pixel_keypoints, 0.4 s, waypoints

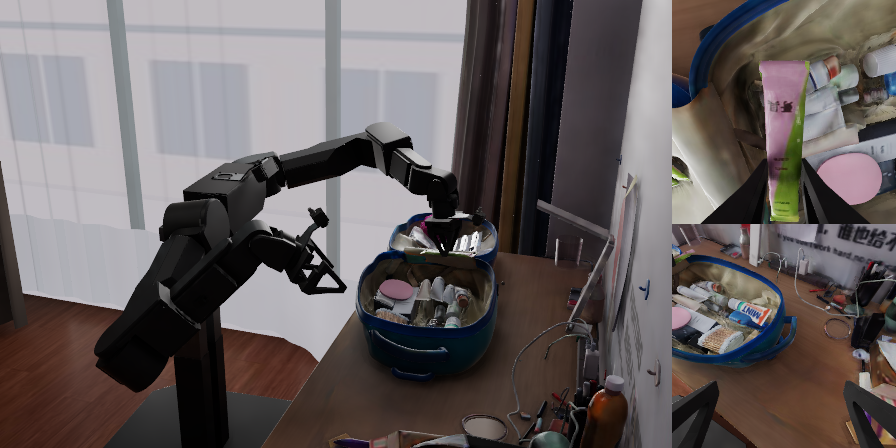R -5 102 1350, 82 43 38, 25 33 -91, 99. L 278 67 1763, 11 96 25, -51 27 -82, 25. Base. Camera 827, 0 -94 -34

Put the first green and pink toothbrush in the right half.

R445540500490562498505596502 L609487482610557491613554479 B500500499
